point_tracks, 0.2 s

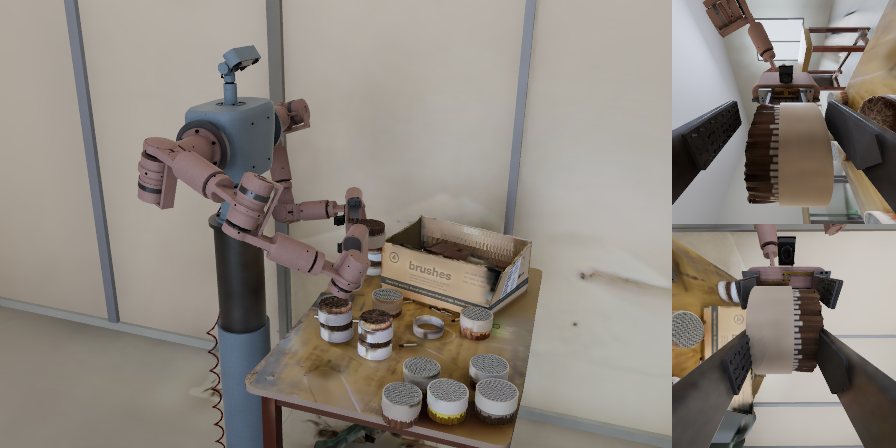R 82 39 1765, 22 -34 91, 0 -94 -35, 50. L 52 20 1807, -2 34 -94, 0 94 34, 82. Camera 953, 0 -94 -34
0: (357.0, 254.4, 1.656)
1: (365.1, 249.5, 1.777)
2: (365.5, 226.3, 1.753)
10: (354.0, 217.1, 1.920)
11: (354.0, 247.4, 1.825)
12: (354.4, 214.1, 1.790)

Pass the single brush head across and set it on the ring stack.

0: (357.0, 253.9, 1.655)
1: (365.1, 242.1, 1.770)
2: (365.3, 232.5, 1.760)
10: (352.7, 216.4, 1.927)
11: (352.8, 246.7, 1.832)
12: (353.1, 213.4, 1.797)
